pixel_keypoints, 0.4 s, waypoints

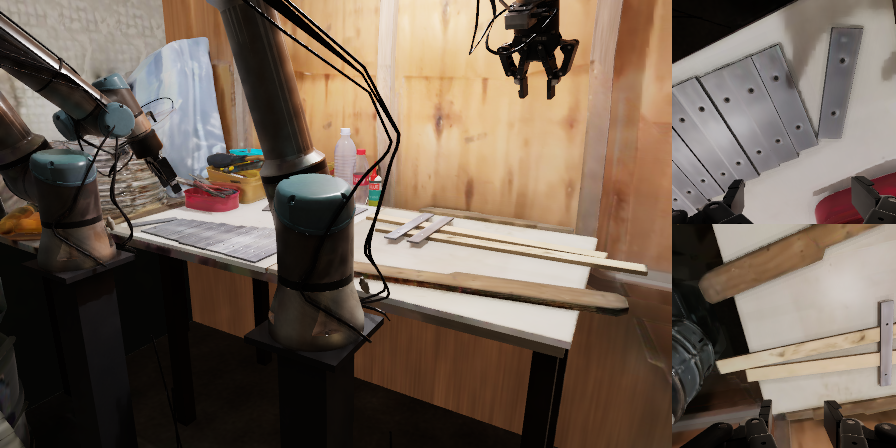R 384 -251 908, 23 83 51, -74 -20 65, 46. L -447 -95 1307, 34 80 50, -59 -23 77, 88. Camera 385, 0 -96 -29

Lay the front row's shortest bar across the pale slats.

R699207500716304502684303498 L306412490325463490336475487
